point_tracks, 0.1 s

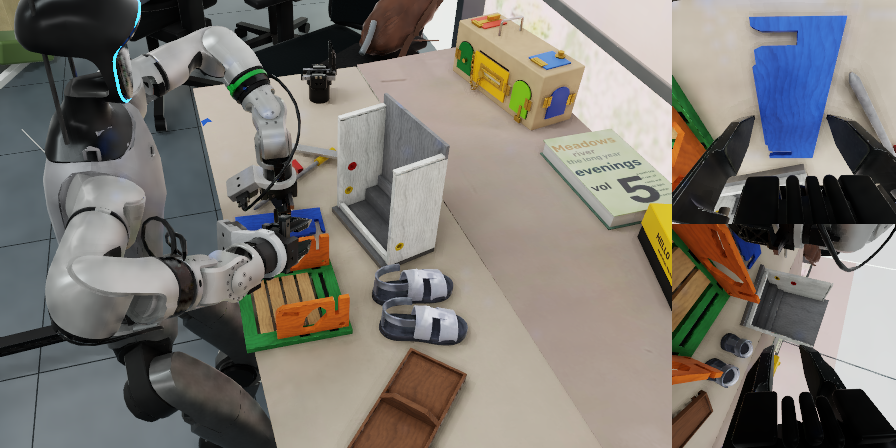R -43 13 895, 50 -27 82, 2 -95 -33, 28. L -100 -8 1132, -1 75 66, -18 -65 74, 79. Camera 767, 0 -75 -67
0: (254.2, 259.7, 0.797)
1: (305.6, 248.4, 0.903)
2: (305.8, 217.0, 0.888)
10: (277.2, 165.4, 1.053)
11: (277.4, 202.3, 1.168)
12: (283.9, 237.9, 1.096)

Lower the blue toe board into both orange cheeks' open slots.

0: (254.1, 259.8, 0.797)
1: (305.5, 248.6, 0.903)
2: (305.6, 216.8, 0.888)
10: (277.0, 168.3, 1.057)
11: (277.1, 204.3, 1.173)
12: (283.6, 240.4, 1.100)
